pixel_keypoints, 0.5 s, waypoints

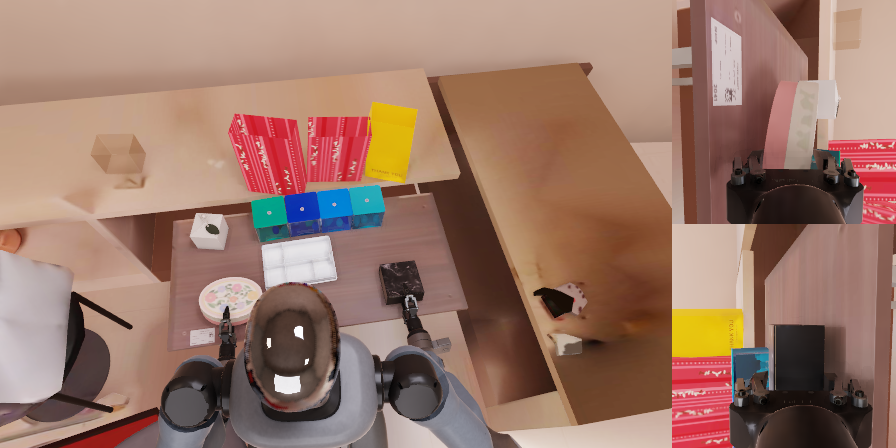R 237 235 1415, -13 -68 73, 3 73 68, 65. L -360 303 1362, -14 -68 72, -2 -73 -69, 64. Camera 1399, 1 -48 -88

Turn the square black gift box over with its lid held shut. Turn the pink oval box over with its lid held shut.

R576631486566578504566620500 L390670490392613508399655504
